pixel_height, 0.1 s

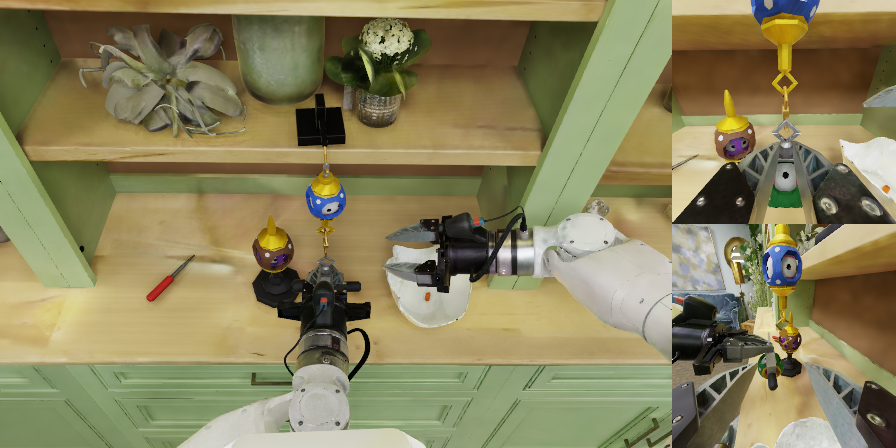R 114 707 532, -95 26 18, 19 0 98, 60. L -1 740 517, 1 19 98, 100 0 -1, 14. Camera 909, 2 76 65, 100 -2 0

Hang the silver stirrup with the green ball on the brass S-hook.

R393255202500500500501 L326268167500498500486
